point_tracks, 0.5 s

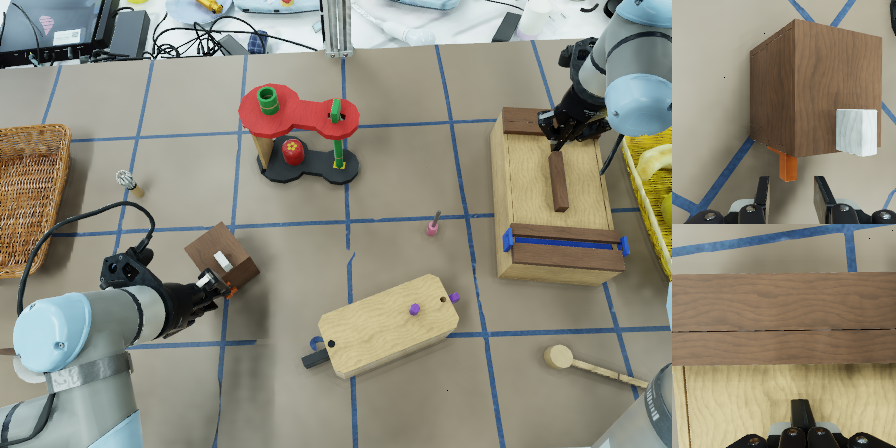R 424 -152 831, 5 42 91, 99 7 -8, 2. L -205 126 743, 31 4 95, 67 -71 -19, 34. Camera 817, -4 -41 -91
0: (586.3, 103.2, 0.722)
1: (550.5, 144.8, 0.832)
2: (562.5, 145.4, 0.830)
10: (169.8, 307.4, 0.629)
11: (226.5, 286.4, 0.738)
12: (207.0, 307.8, 0.748)

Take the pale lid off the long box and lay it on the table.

0: (588.6, 110.7, 0.714)
1: (552.1, 151.7, 0.823)
2: (564.2, 152.4, 0.822)
10: (169.7, 307.3, 0.629)
11: (226.4, 286.4, 0.738)
12: (206.9, 307.7, 0.748)
